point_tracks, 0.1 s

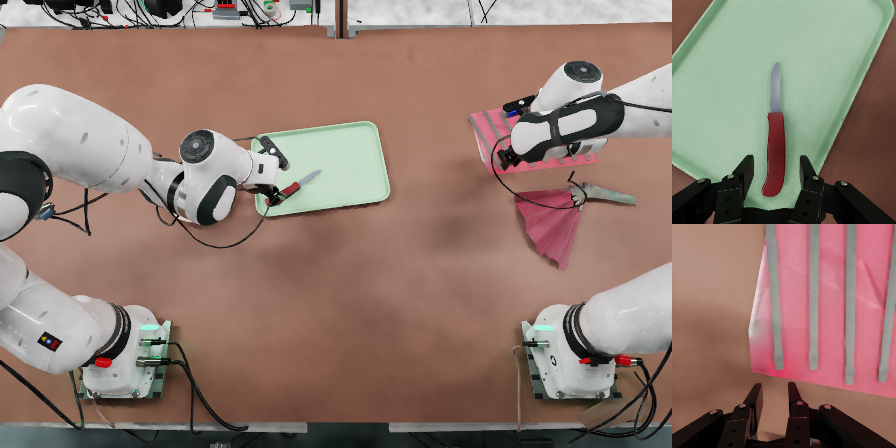R 477 -166 1097, 1 36 93, 94 -33 12, 28. L -157 -90 1063, 28 14 95, 59 76 -29, 48. Camera 1028, -1 -36 -93
0: (529.2, 138.9, 0.985)
1: (502.3, 166.1, 1.094)
2: (517.7, 160.7, 1.100)
10: (255.5, 178.6, 0.949)
11: (283.9, 199.6, 1.053)
12: (269.8, 180.7, 1.073)

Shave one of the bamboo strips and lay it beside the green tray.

0: (528.0, 137.6, 0.990)
1: (501.4, 164.9, 1.099)
2: (516.7, 159.5, 1.104)
10: (256.7, 178.0, 0.954)
11: (284.8, 198.9, 1.058)
12: (270.9, 180.1, 1.077)
